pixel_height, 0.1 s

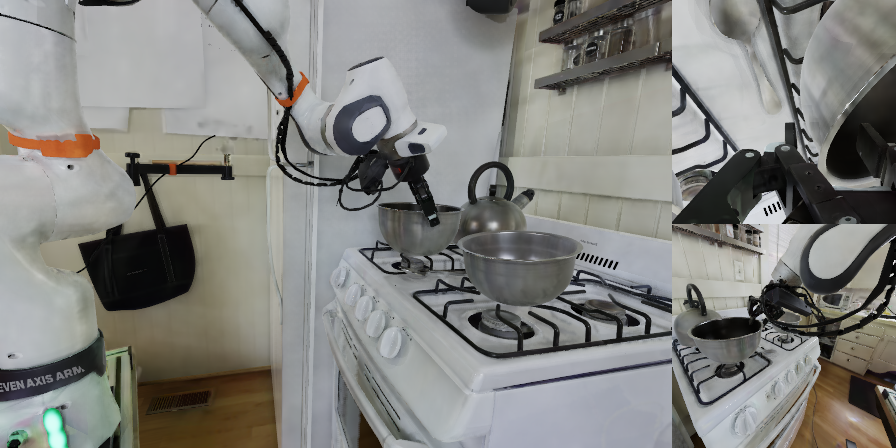R 214 100 723, 49 81 32, -2 -36 93, 48. Camera 232, 1 17 99, 100 -3 0

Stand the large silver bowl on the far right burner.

R431216131500500500501
